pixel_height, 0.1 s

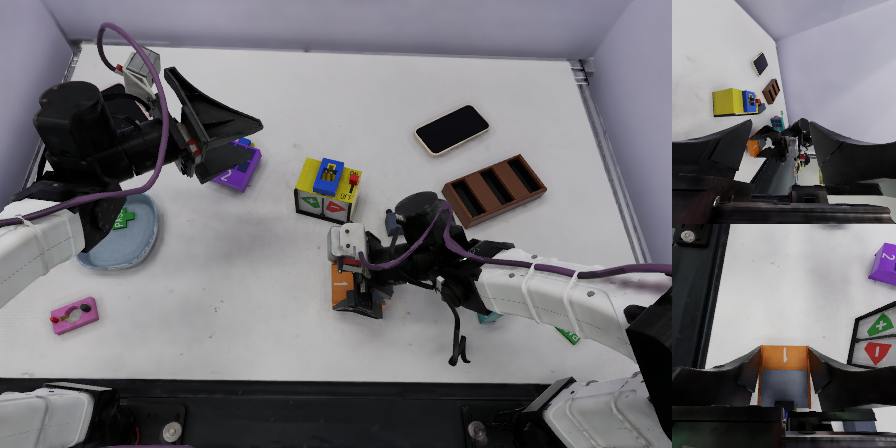R 25 651 214, -86 50 -1, -3 -4 100, 72. L -109 471 358, 80 16 58, 31 -93 -17, 95. Camera 698, 3 90 44, 100 -3 0

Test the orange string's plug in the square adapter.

R340283044496502500459 L244139226
